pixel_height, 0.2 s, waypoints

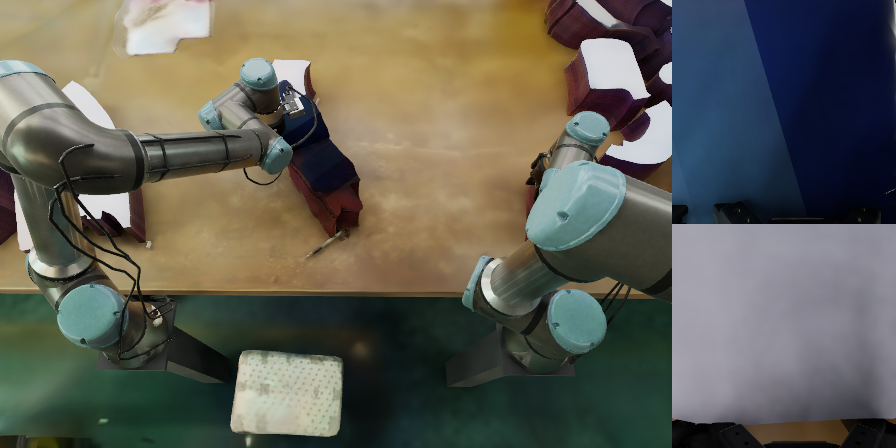R 495 1046 542, 0 100 0, -13 0 -99, 87. L -175 1052 696, 0 100 0, 41 0 -91, 88. Camera 1095, -1 91 41, 100 1 0

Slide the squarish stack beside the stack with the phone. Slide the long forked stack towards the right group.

R535201048500500500499 L286151042500502500500
